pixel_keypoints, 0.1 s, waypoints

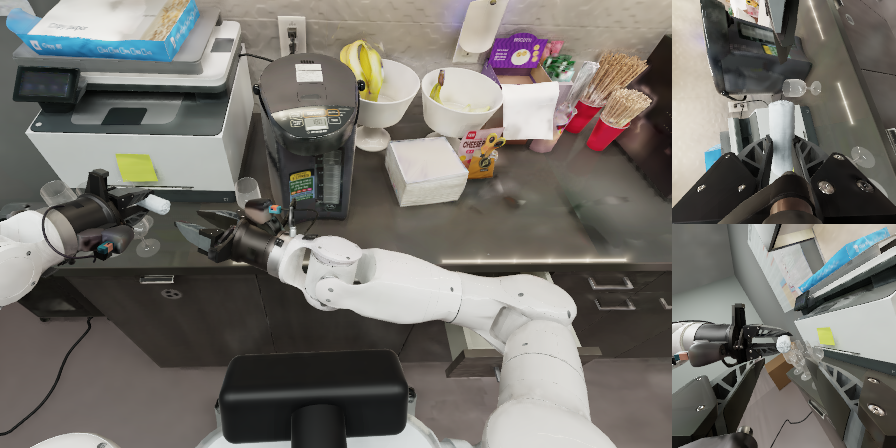R -247 -8 644, -92 -33 22, 33 -34 88, 49. L -339 -43 663, 33 -34 88, -23 88 42, 17. Camera 756, 4 -61 -79

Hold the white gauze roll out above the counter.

R398517513323493510353473515 L247496500309471494310455505
